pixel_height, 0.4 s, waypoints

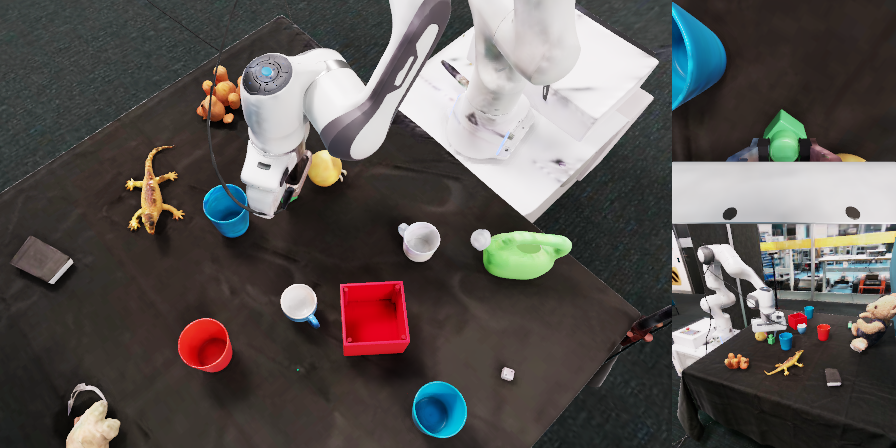R -94 792 486, -1 100 0, 30 0 95, 24. Camera 851, 0 89 45, 100 0 0

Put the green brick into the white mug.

R326172146500500500494
